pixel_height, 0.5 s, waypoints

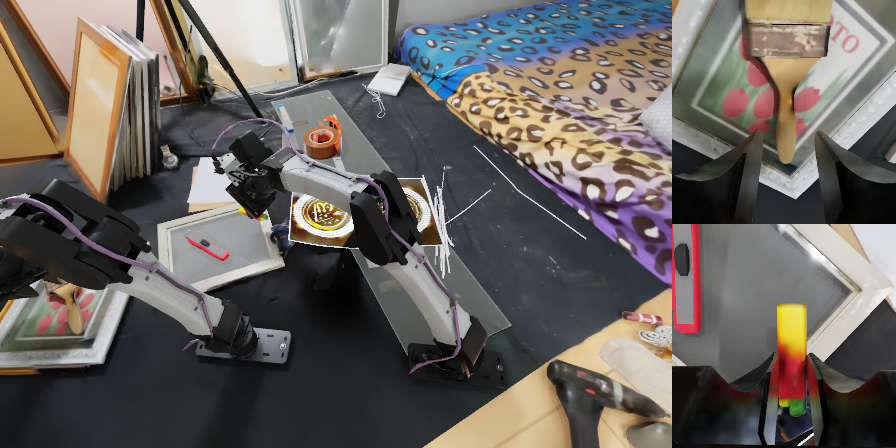R -217 629 531, -57 77 29, 46 1 89, 21. L -612 598 301, -24 91 33, 79 -2 61, 42. Camera 722, 0 79 61, 100 0 0

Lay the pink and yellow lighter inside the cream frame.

R236217060503491506479 L044285124500500500501
